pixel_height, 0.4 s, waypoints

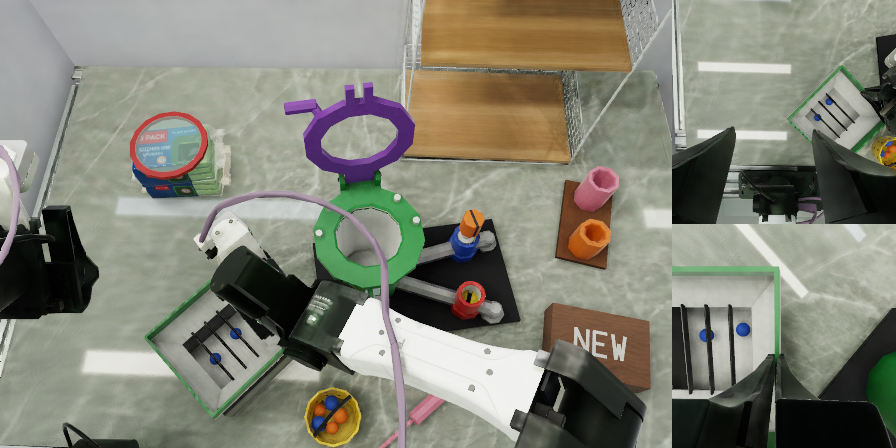R -132 754 243, -49 72 49, 71 1 70, 3. L -305 537 209, 2 72 69, 100 0 -2, 62. Camera 869, -3 90 43, 100 3 0

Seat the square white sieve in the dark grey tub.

R264305105498500495497 L057268332500500500501
